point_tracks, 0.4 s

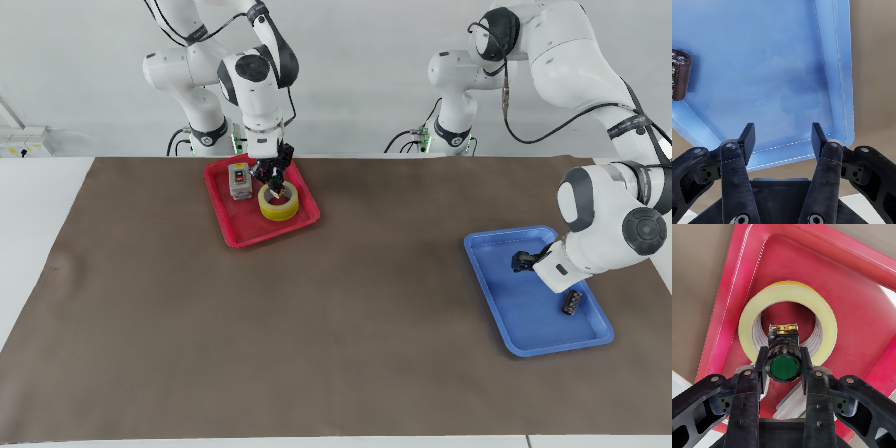R -164 -116 1055, 1 57 82, -68 61 -41, 31. L 449 106 904, -1 28 96, -99 -17 4, 57. Camera 889, 2 -59 -81
0: (268.6, 149.0, 0.956)
1: (282.4, 175.9, 1.065)
2: (268.5, 186.5, 1.044)
10: (558.4, 259.8, 0.788)
11: (512.7, 266.7, 0.905)
12: (546.3, 272.4, 0.902)

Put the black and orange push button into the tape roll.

0: (270.1, 146.4, 0.951)
1: (278.3, 178.1, 1.052)
2: (272.6, 182.0, 1.043)
10: (600.0, 292.4, 0.785)
11: (562.6, 285.5, 0.912)
12: (599.1, 305.5, 0.884)
